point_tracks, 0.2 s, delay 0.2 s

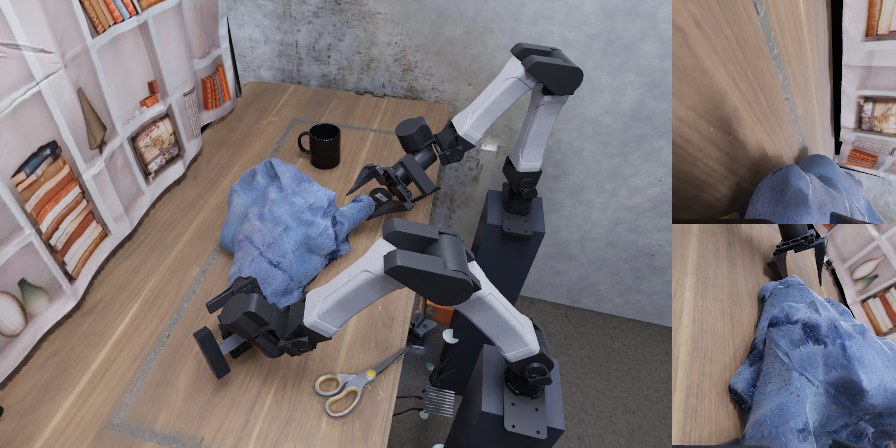R 57 -46 1099, -75 65 -12, -62 -75 -23, 73. L -180 143 952, -60 -17 78, -28 -87 -40, 73. Camera 807, 0 -73 -68
0: (398.1, 171.5, 1.114)
1: (372.6, 219.5, 1.110)
2: (348.3, 189.1, 1.088)
10: (276.7, 313.5, 0.857)
11: (238.7, 275.7, 0.933)
12: (255.2, 313.2, 0.970)

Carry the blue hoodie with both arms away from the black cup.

0: (398.2, 173.1, 1.116)
1: (373.1, 221.2, 1.113)
2: (348.5, 191.1, 1.092)
10: (277.1, 312.8, 0.859)
11: (239.3, 275.0, 0.934)
12: (255.8, 312.5, 0.972)
